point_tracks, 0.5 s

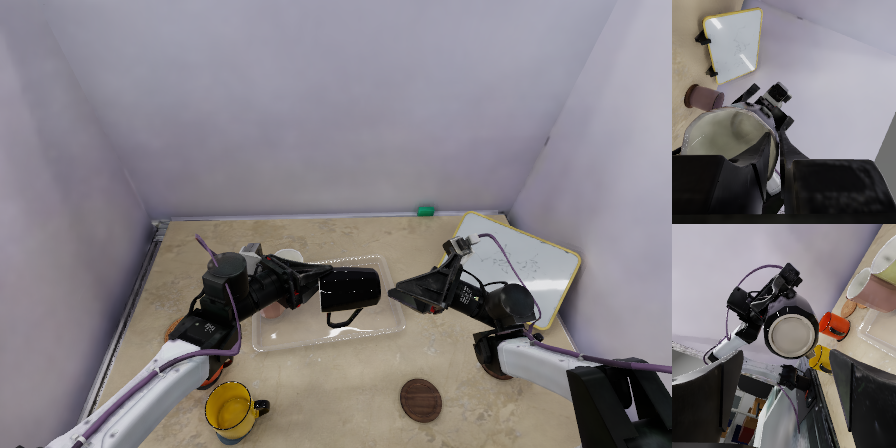R 120 120 675, -90 -41 11, -3 32 95, 88. L -23 88 665, 72 -35 60, -4 -89 -46, 7. Camera 837, 1 -69 -73
0: (459.2, 315.5, 0.661)
1: (405.6, 282.6, 0.623)
2: (394.1, 291.6, 0.726)
10: (270.3, 301.7, 0.593)
11: (323.4, 265.0, 0.658)
12: (324.3, 277.1, 0.671)

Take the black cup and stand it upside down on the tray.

0: (430.4, 315.8, 0.663)
1: (375.1, 281.9, 0.628)
2: (368.6, 291.9, 0.730)
10: (270.4, 301.6, 0.592)
11: (323.7, 266.4, 0.659)
12: (324.3, 275.2, 0.669)
